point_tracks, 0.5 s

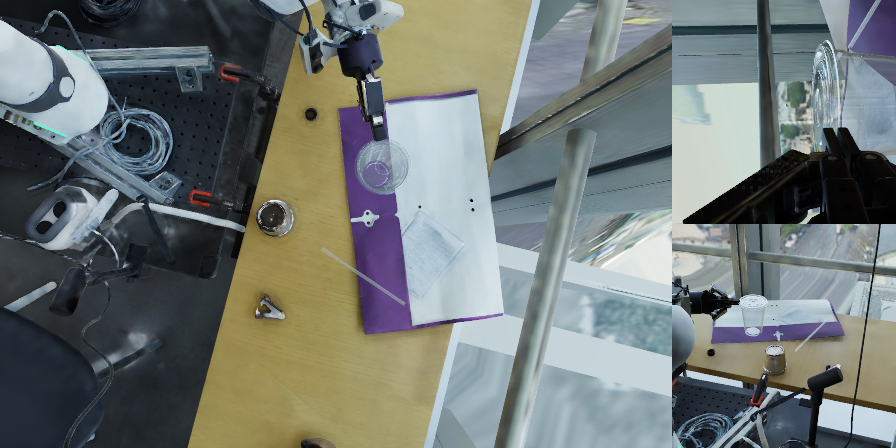R 75 -158 746, 24 97 3, -2 -3 100, 6. Camera 867, 0 -4 -100
0: (362.4, 67.3, 0.742)
1: (379.5, 132.8, 0.733)
2: (377.8, 135.5, 0.758)

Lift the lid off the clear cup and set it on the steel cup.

0: (361.0, 62.2, 0.721)
1: (378.3, 130.0, 0.716)
2: (376.9, 132.1, 0.736)
